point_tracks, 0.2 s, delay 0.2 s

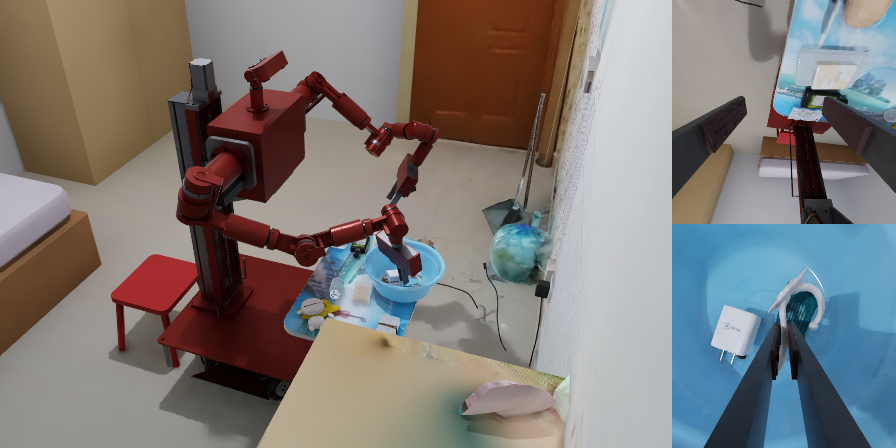R 220 179 1905, 21 71 68, 57 47 -67, 8. L 194 -77 2132, -42 72 55, -11 57 -82, 80. Camera 1279, 0 -83 -56
0: (399.1, 254.4, 1.824)
1: (401.5, 277.2, 1.914)
2: (407.0, 281.8, 1.895)
10: (406.0, 177.3, 2.065)
11: (389.4, 210.2, 2.091)
12: (390.3, 195.3, 2.173)

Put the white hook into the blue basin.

0: (399.0, 257.0, 1.832)
1: (402.1, 280.4, 1.919)
2: (406.0, 283.8, 1.905)
10: (405.3, 177.8, 2.064)
11: (388.9, 210.8, 2.090)
12: (389.8, 196.2, 2.171)
